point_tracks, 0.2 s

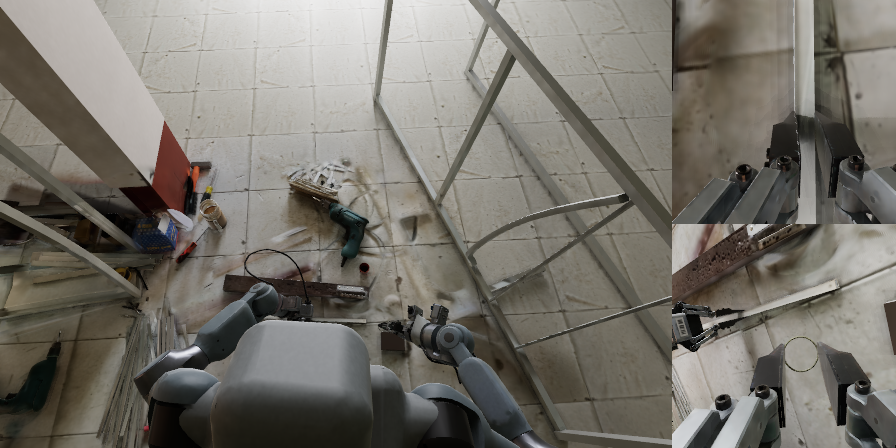R 154 337 1226, -55 10 83, 77 46 45, 23. L -95 357 1404, 46 40 79, -4 90 -43, 12. Camera 1428, 0 -44 -90
0: (408.8, 331.9, 1.126)
1: (378.3, 324.4, 1.217)
2: (387.5, 328.8, 1.236)
10: (293.4, 311.8, 1.309)
11: (310.5, 323.0, 1.397)
12: (311.1, 314.5, 1.411)

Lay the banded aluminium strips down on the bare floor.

0: (408.5, 331.2, 1.125)
1: (378.2, 323.8, 1.215)
2: (386.9, 328.2, 1.233)
10: (293.1, 311.6, 1.305)
11: (310.3, 321.3, 1.395)
12: (310.7, 315.9, 1.404)
